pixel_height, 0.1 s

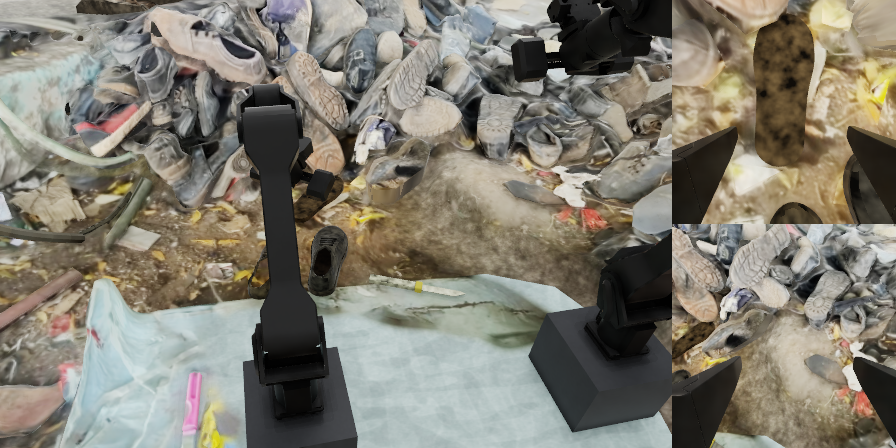R 355 327 787, -13 66 74, 98 -1 18, 86. L -76 644 883, 27 86 44, 88 -3 -47, 86. Camera 721, 0 64 77, 100 0 0

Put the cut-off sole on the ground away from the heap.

R547072395 L303191073501501500500
